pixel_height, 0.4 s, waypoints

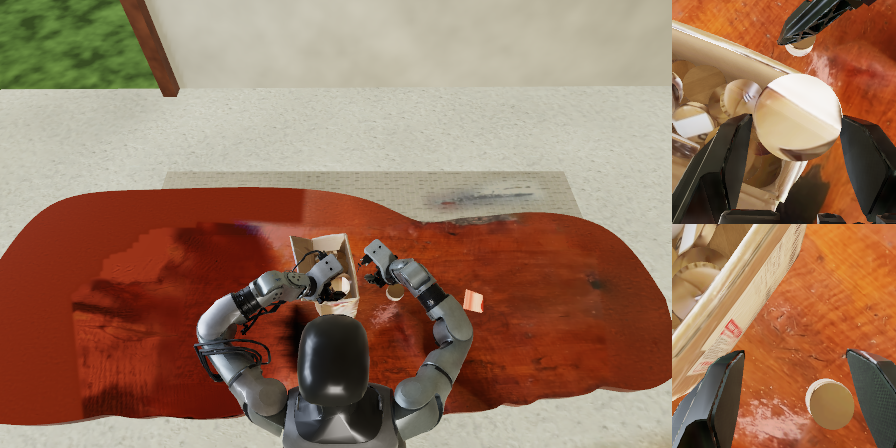R 92 973 509, -38 81 45, 75 -1 66, 55. L -12 917 436, 62 72 32, 50 -4 -86, 49. Camera 1117, -1 82 57, 100 2 0

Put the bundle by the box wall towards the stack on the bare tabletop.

R366264176505471501499 L344319151512498493493
